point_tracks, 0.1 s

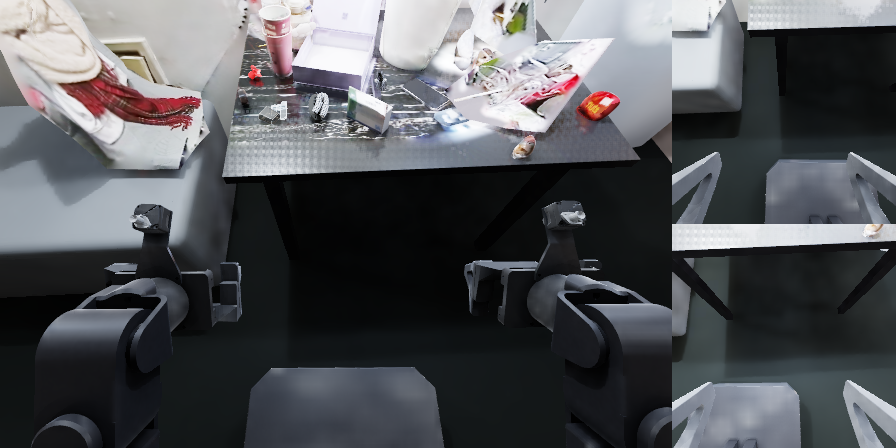R 234 66 410, 0 -17 99, 100 -1 0, 99. L -187 68 408, -1 -18 98, 100 -1 1, 99. Base. Camera 614, 0 -50 -87
0: (575.8, 312.4, 0.291)
1: (463.3, 272.3, 0.410)
2: (550.3, 271.7, 0.409)
10: (144.7, 316.3, 0.290)
11: (243.1, 273.7, 0.409)
12: (155.7, 274.4, 0.408)
base: (0.000, 0.000, 0.000)

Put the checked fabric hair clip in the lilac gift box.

0: (575.6, 312.1, 0.291)
1: (463.2, 272.1, 0.410)
2: (550.4, 271.5, 0.409)
10: (144.8, 316.4, 0.290)
11: (243.0, 273.7, 0.409)
12: (155.7, 274.4, 0.408)
base: (0.009, -0.004, 0.002)
